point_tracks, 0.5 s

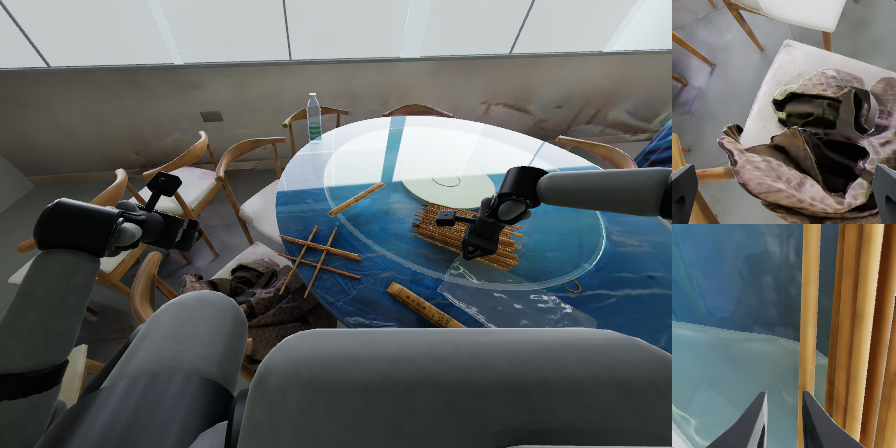R 353 81 606, -1 70 72, 51 -61 60, 18. L -361 12 525, -4 7 100, 96 27 2, 89. Base. Camera 549, 0 -70 -72
0: (490.4, 222.8, 0.520)
1: (467.0, 259.1, 0.595)
2: (469.3, 249.4, 0.617)
10: (137.0, 226.0, 0.405)
11: (203.0, 235.5, 0.526)
12: (157.0, 222.6, 0.524)
base: (0.000, 0.000, 0.000)

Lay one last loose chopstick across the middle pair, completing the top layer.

0: (491.0, 221.6, 0.524)
1: (468.0, 257.9, 0.599)
2: (470.2, 248.1, 0.621)
10: (137.0, 226.1, 0.406)
11: (203.0, 235.5, 0.526)
12: (157.1, 222.7, 0.524)
